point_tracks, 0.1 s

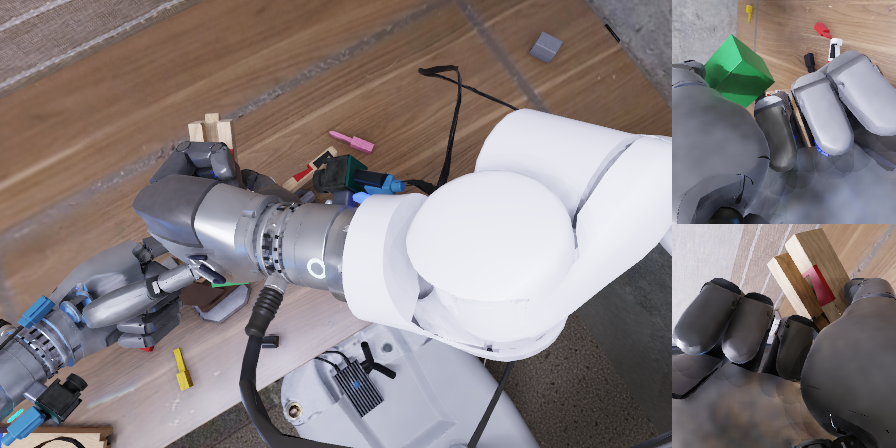R -111 -45 415, -19 -52 83, 98 -10 17, 34, tips -23 -143 236, -20 -182 236, -4 -138 138, 19 -142 130, 32 -145 124. L -119 34 436, 98 -9 16, -18 -26 95, 58, tips -55 135 231, -53 201 232, -18 138 131, 4 142 127, 22 144 123. Camera 768, 0 -21 -98
0: (216.6, 247.9, 0.316)
1: (192.4, 179.4, 0.411)
2: (249.4, 175.2, 0.420)
3: (-0.023, -0.143, 0.236)
4: (-0.020, -0.182, 0.236)
5: (-0.004, -0.138, 0.138)
6: (0.019, -0.142, 0.130)
7: (0.032, -0.145, 0.124)
10: (91.2, 270.9, 0.417)
11: (221.1, 245.7, 0.473)
12: (214.7, 271.8, 0.399)
13: (-0.055, 0.135, 0.231)
14: (-0.053, 0.201, 0.232)
15: (-0.018, 0.138, 0.131)
16: (0.004, 0.142, 0.127)
17: (0.022, 0.144, 0.123)

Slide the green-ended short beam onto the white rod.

0: (216.3, 247.8, 0.316)
1: (210.6, 178.1, 0.414)
2: (231.8, 176.5, 0.417)
3: (-0.023, -0.142, 0.236)
4: (-0.020, -0.181, 0.236)
10: (100.3, 270.5, 0.420)
11: (228.7, 245.3, 0.476)
12: (223.1, 271.9, 0.400)
17: (0.022, 0.145, 0.123)
